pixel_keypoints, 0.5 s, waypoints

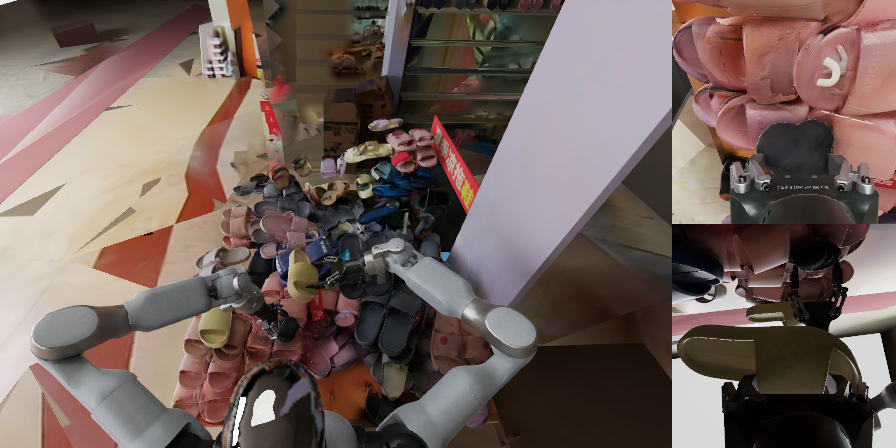R -89 170 973, -96 25 11, 7 61 -79, 77. L -168 364 1058, 46 63 63, 2 -71 70, 71. Camera 1274, 3 -70 -71

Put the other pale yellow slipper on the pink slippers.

R508566500473567489472592511 L431634500455632510450683490
